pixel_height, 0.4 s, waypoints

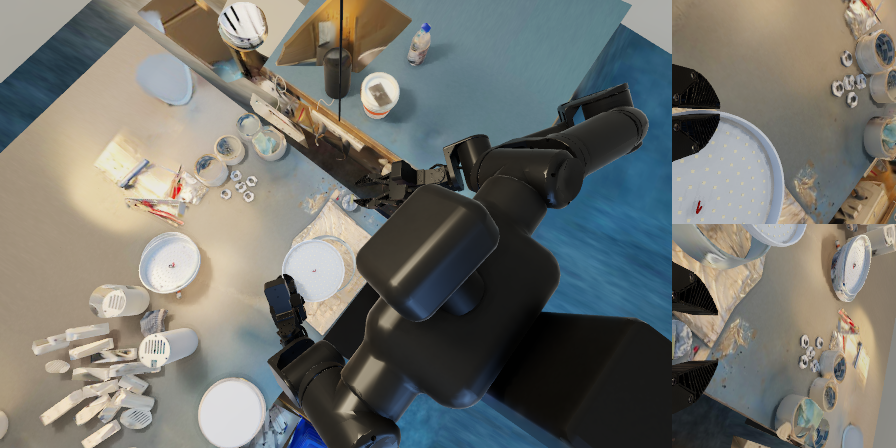R 67 1003 295, -82 57 4, 5 0 100, 41. L -146 1024 48, -21 76 61, 95 1 31, 4. Camera 1140, 0 98 20, 100 0 0

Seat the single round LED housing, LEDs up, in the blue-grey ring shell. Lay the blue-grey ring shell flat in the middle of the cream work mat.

R359193137500500500501 L297273106501501499496
